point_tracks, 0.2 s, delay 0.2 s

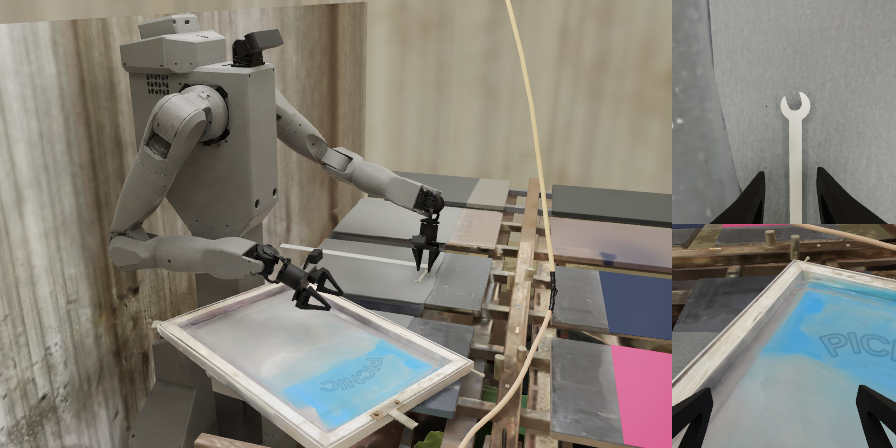R -8 197 1671, 87 47 -17, -35 34 -87, 89. L 283 142 2063, -13 99 2, -90 -13 41, 31. Camera 873, 0 -94 -34
0: (293.4, 277.2, 1.691)
1: (340.1, 290.5, 1.718)
2: (325.1, 308.9, 1.623)
10: (428.8, 231.2, 2.061)
11: (416.2, 267.0, 2.073)
12: (431.6, 269.4, 2.052)

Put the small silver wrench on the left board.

10: (428.0, 235.5, 2.063)
11: (415.0, 271.0, 2.076)
12: (430.7, 273.7, 2.055)
